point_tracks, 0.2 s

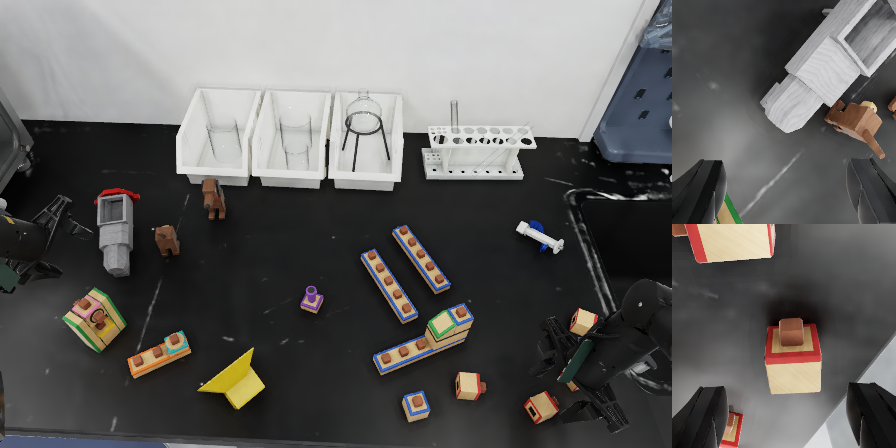R 320 247 714, -27 68 69, 35 73 -59, 55. L -435 45 790, 21 22 95, 56 -83 7, 59. Camera 766, 0 -65 -76
0: (606.7, 351.3, 0.632)
1: (538.4, 368.6, 0.737)
2: (569.6, 416.5, 0.692)
10: (5.3, 237.9, 0.675)
11: (82.9, 231.8, 0.793)
12: (53.9, 272.2, 0.787)

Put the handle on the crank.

0: (606.7, 351.3, 0.632)
1: (538.3, 368.5, 0.737)
2: (569.6, 416.5, 0.692)
10: (9.2, 229.3, 0.672)
11: (82.4, 224.9, 0.792)
12: (48.2, 262.1, 0.785)
